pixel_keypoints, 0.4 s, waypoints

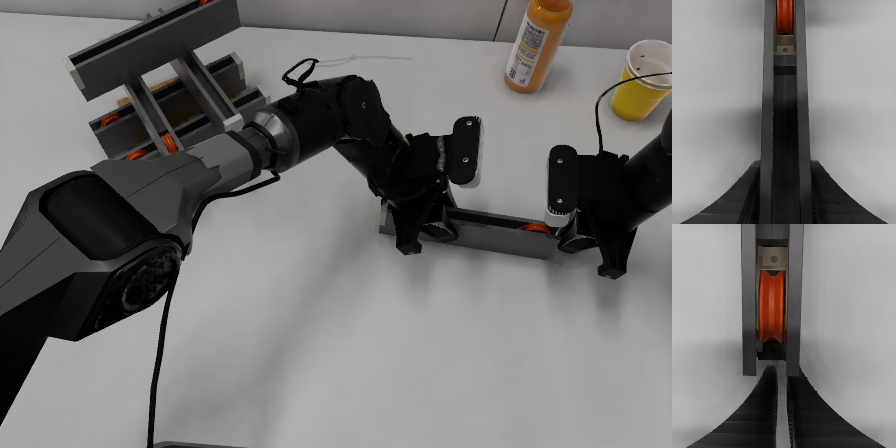R 267 18 733, -25 45 86, 16 -86 49, 4. L 128 -1 741, 58 49 65, -18 86 -48, 21. Camera 687, 0 -47 -88

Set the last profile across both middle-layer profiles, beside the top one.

R804444492736533495735511492 L554411501608506508609485495
